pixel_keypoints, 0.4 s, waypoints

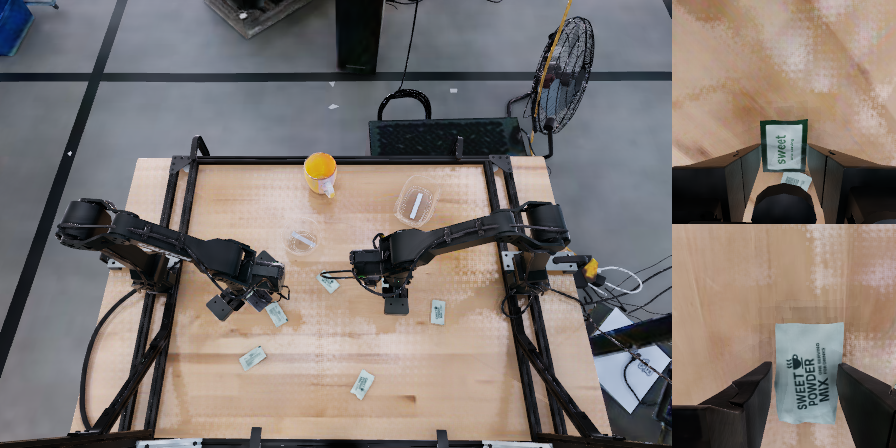R 142 150 1008, 2 41 91, 4 -91 41, 33. L -213 169 999, 0 41 91, 68 -67 30, 37. Camera 1025, -1 -41 -91

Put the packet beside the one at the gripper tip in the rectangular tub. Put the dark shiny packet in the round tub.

R577502477570544481569518478 L425523468441541470426562472
